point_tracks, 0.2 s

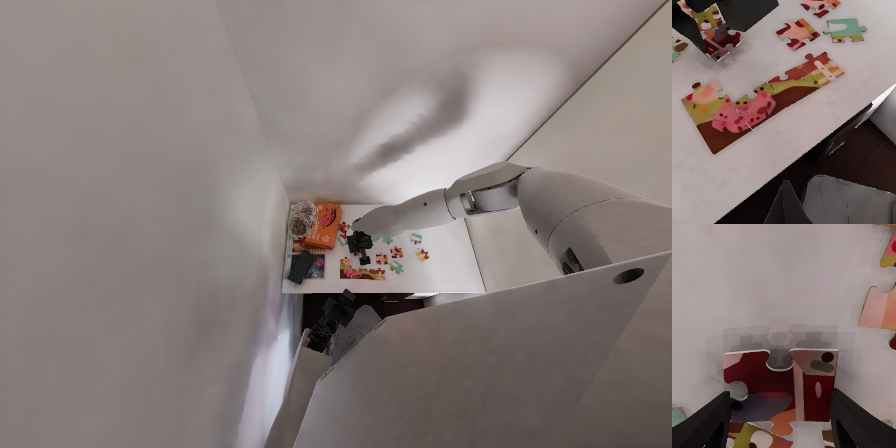R 105 112 1001, 4 45 89, -98 19 -5, 52. L 46 276 807, 47 -28 83, 79 55 -26, 0. Base. Head -38 65. Camera 983, 0 -44 -90
0: (360.0, 238.1, 0.894)
1: (366.1, 246.7, 1.003)
2: (351.0, 249.6, 0.999)
10: (332.8, 318.5, 0.707)
11: (350.5, 299.5, 0.804)
12: (346.2, 296.0, 0.809)
base: (0.000, 0.000, 0.000)
head: (-0.668, 1.130)

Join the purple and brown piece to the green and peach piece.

0: (353.4, 235.1, 0.884)
1: (359.2, 244.2, 0.994)
2: (344.9, 246.1, 0.991)
10: (332.8, 318.5, 0.707)
11: (350.5, 299.5, 0.804)
12: (346.2, 296.1, 0.810)
base: (0.000, 0.000, -0.001)
head: (-0.668, 1.127)
